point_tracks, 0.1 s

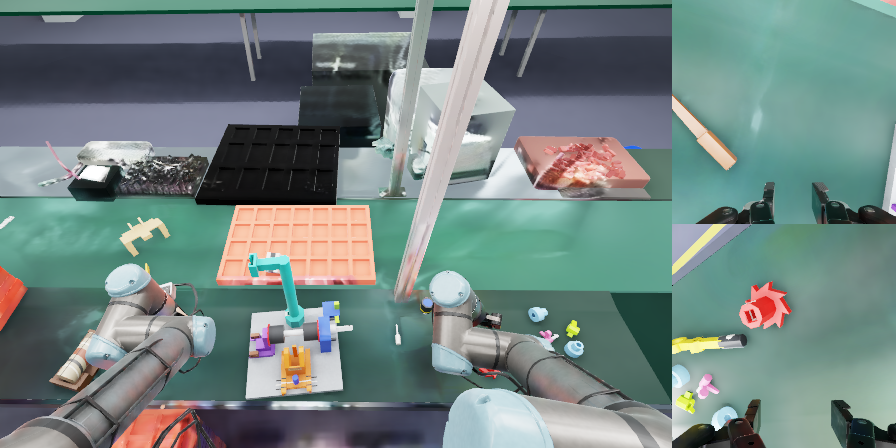R 379 262 958, 49 43 76, -82 -6 57, 61. L -380 318 953, 15 67 73, 96 -28 5, 34. Camera 974, 0 -68 -73
0: (468.4, 311.4, 0.867)
1: (494.0, 325.6, 0.935)
2: (462.4, 319.2, 0.981)
10: (170.9, 322.8, 0.866)
11: (202.9, 340.8, 0.955)
12: (183.1, 346.8, 0.952)

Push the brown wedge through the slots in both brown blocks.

0: (475.0, 310.2, 0.876)
1: (500.9, 325.5, 0.941)
2: (470.0, 316.4, 0.990)
10: (168.8, 322.9, 0.865)
11: (200.3, 340.2, 0.956)
12: (180.4, 347.7, 0.950)
